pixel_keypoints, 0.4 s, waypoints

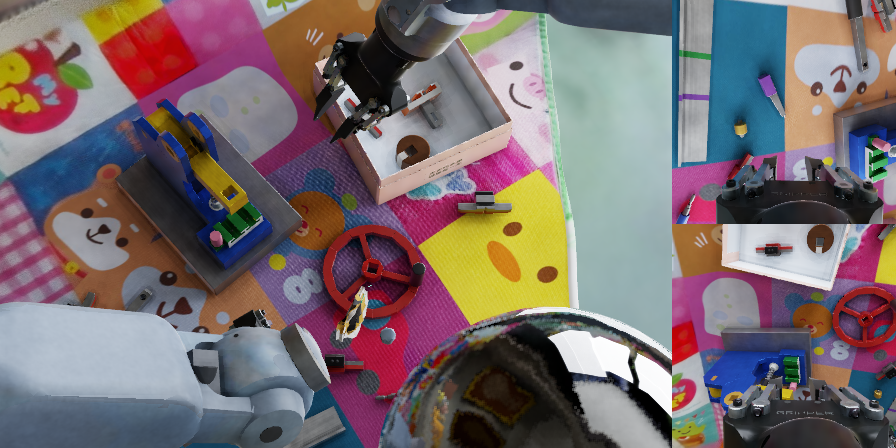R -9 -106 996, -42 41 81, 57 81 -11, 29. L -75 133 1052, -3 -1 100, -50 -86 -2, 31. Camera 1113, 0 -39 -92

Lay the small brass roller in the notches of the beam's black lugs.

R543263500478324500506383500 L440692520438698519467754503
